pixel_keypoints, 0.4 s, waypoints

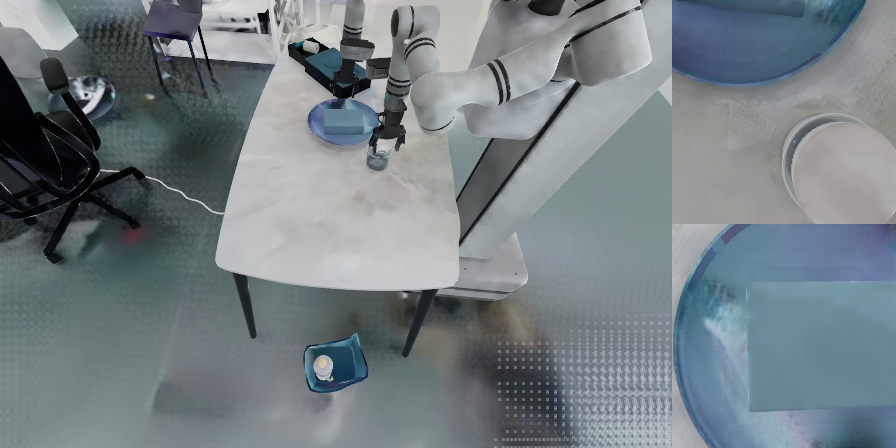R 28 -468 1050, -11 56 82, -99 -5 -10, 63. L 145 -224 859, -2 55 83, 99 -12 10, 64. Camera 700, 2 -55 -83

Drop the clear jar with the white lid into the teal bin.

R513252500520305501494302500 L554329527561380524532384524
